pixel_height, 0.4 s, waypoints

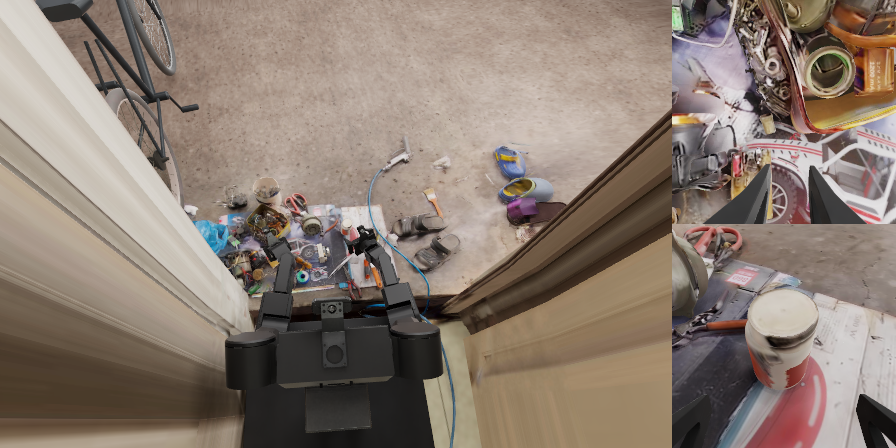R 88 1386 720, -48 44 76, 84 0 53, 89. L -258 1367 651, -29 82 49, 83 -4 56, 25. Camera 1438, 0 87 49, 100 0 0

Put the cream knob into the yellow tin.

R354235052500500500501 L270249056500499501502
